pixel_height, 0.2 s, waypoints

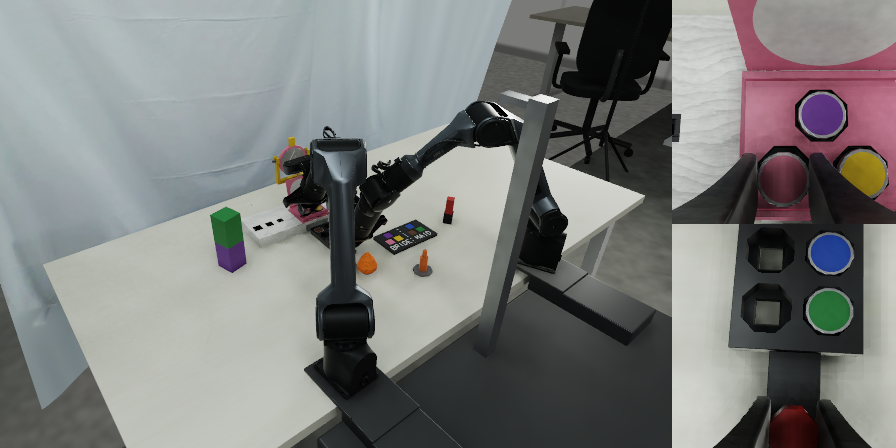R 32 694 975, -26 89 38, 83 0 56, 20. L -79 661 1098, -28 87 41, 82 0 57, 23. Camera 722, 0 54 84, 100 0 0

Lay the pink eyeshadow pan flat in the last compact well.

R348243031501499502488 L307211053500500500489
